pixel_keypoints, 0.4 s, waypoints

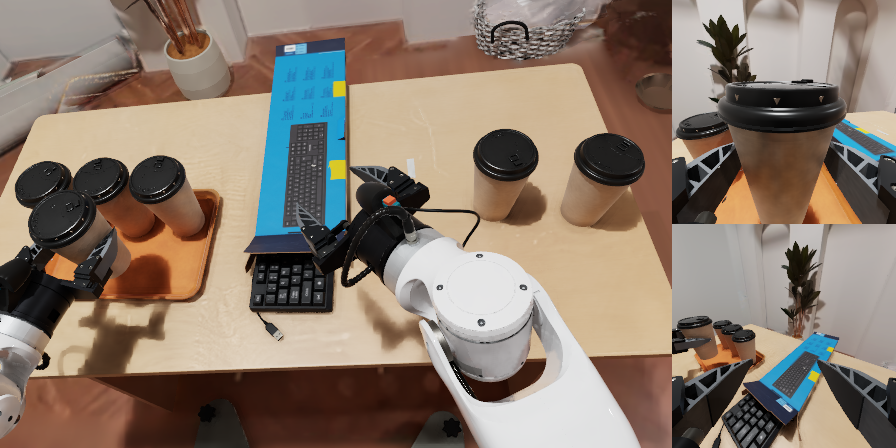R -7 -36 581, -54 -49 68, 80 -56 23, 82. L -365 13 697, 22 -77 61, 97 10 -21, 75. Camera 703, -13 -52 -84

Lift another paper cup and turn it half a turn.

R599578569517507573590459552 L165630563238535558193524554
